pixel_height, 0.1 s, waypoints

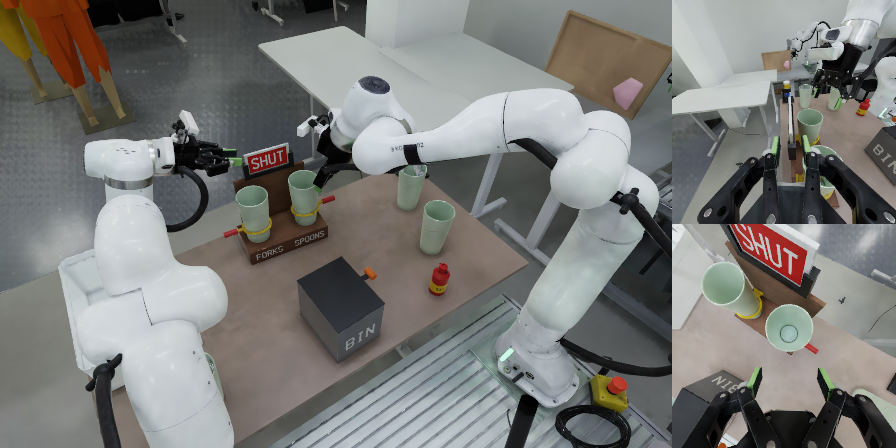R -24 744 887, -31 94 16, 47 0 88, 83. L -267 676 903, 84 31 44, 47 -1 -89, 34. Camera 982, 1 72 70, 100 -1 0

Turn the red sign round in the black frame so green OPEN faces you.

R326181238500502500500 L243158299500500500499
